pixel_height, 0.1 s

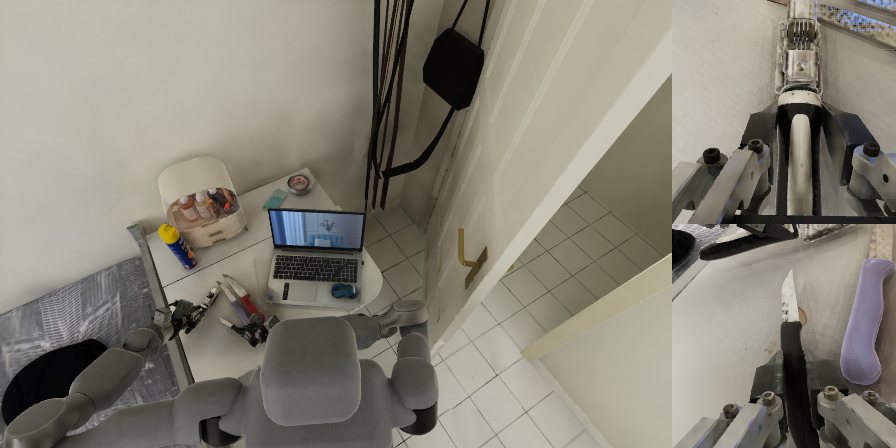R -342 1312 377, -79 56 27, 45 21 87, 16. L -490 1307 456, 26 72 64, 92 1 -38, 28. Camera 1335, 0 85 53, 100 0 0

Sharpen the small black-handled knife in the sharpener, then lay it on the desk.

R239331021502499499484 L203309024499500500472
